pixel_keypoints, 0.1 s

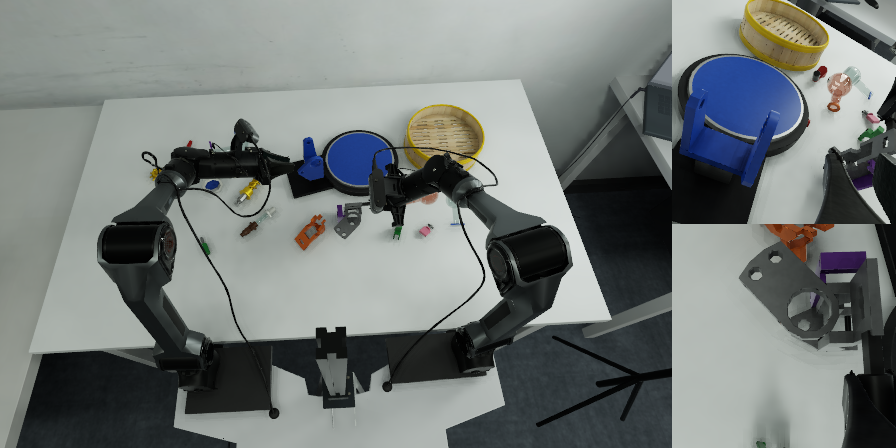R 96 -50 937, -50 22 84, -8 -98 21, 16. L -115 -138 901, 88 -7 48, 43 58 -69, 20. Camera 924, -1 -46 -89

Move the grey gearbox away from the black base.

R573446491540474494540461491 L400411500455419498448404503
